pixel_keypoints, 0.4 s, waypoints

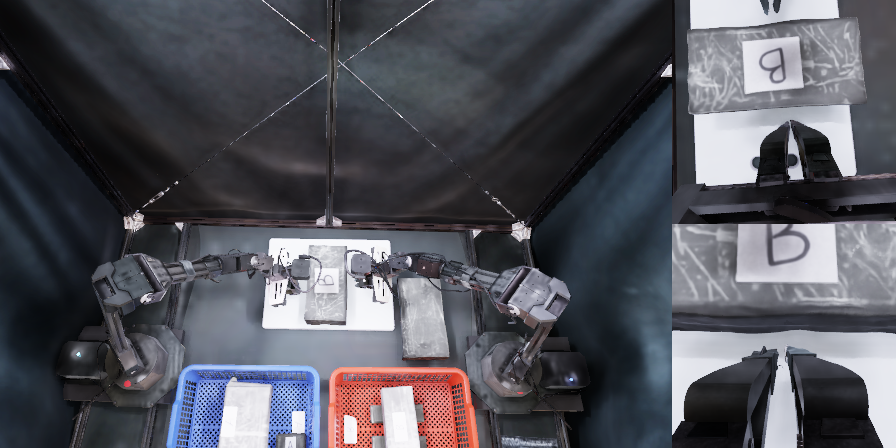R 62 162 1270, -59 33 74, 2 -91 42, 0. L -111 184 1285, 50 42 75, -1 88 -48, 0. Camera 1255, 3 -46 -89

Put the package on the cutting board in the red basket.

R551574510523597510523587510 L436573496462601495462586498
